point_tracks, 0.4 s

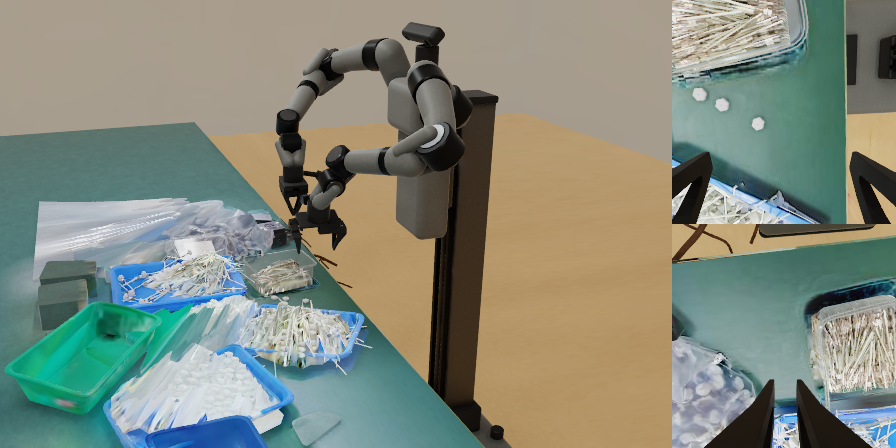R -118 -37 2036, 0 94 35, 25 34 -91, 14. L -50 59 1838, -7 83 56, 96 -9 25, 89. Base. Camera 833, 0 -94 -34
0: (293.1, 169.7, 1.994)
1: (292.8, 208.9, 2.051)
2: (295.2, 212.8, 2.021)
10: (318.7, 207.6, 1.771)
11: (336.9, 245.2, 1.851)
12: (295.2, 249.5, 1.824)
base: (0.000, 0.000, 0.000)

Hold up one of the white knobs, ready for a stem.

0: (293.1, 169.8, 1.994)
1: (292.8, 208.8, 2.052)
2: (295.2, 212.9, 2.020)
10: (318.7, 207.6, 1.771)
11: (336.9, 245.2, 1.851)
12: (295.3, 249.5, 1.824)
base: (0.020, 0.002, 0.000)
